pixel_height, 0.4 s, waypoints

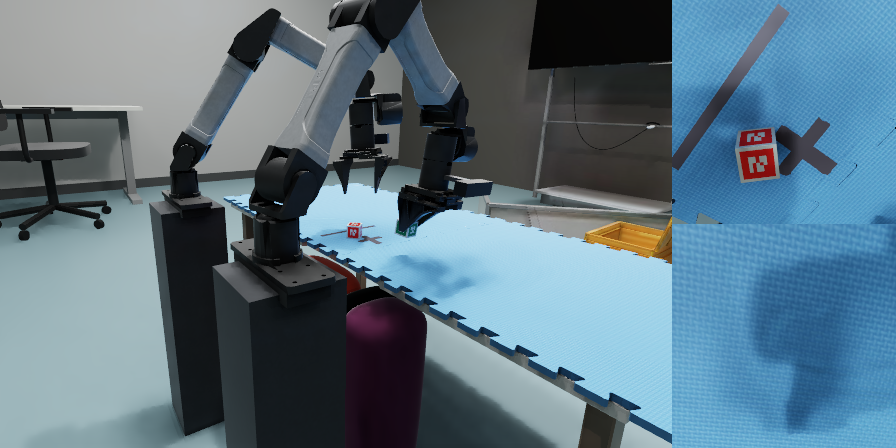R 151 234 842, -11 99 1, -73 -8 -67, 30. L 57 178 957, 7 100 -6, 94 -9 -32, 71. Camera 312, 0 27 96, 100 -1 0

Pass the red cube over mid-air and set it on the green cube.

R417239053498499489470 L356196116506491511501
